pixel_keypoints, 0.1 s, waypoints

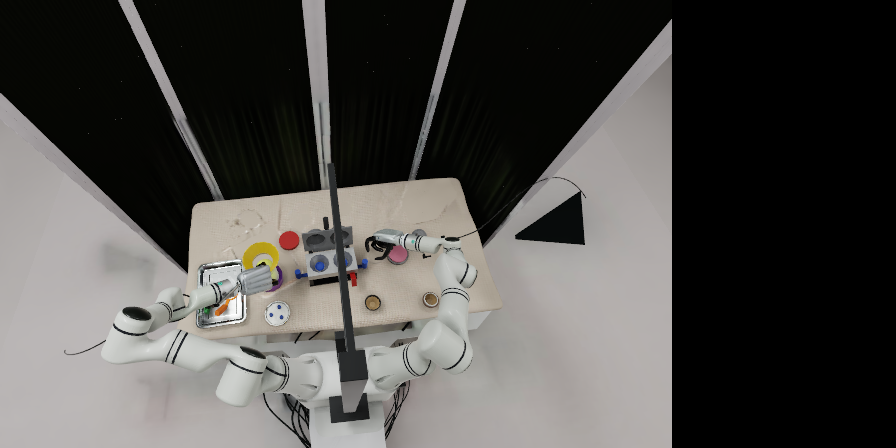R 141 117 1406, -64 74 21, -64 -67 38, 35, tips -17 88 123, -34 117 149, -43 76 115, -55 77 96, -72 81 90. L -248 192 1232, -2 27 96, 99 -14 6, 36, tips 11 85 122, 31 115 152, 28 82 89, 43 83 79, 60 85 70. Camera 1340, -2 -51 -86

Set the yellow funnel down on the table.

R557511500542555498531536502t500501499i500499500 L420579504430585503424586505t498503491i500488496
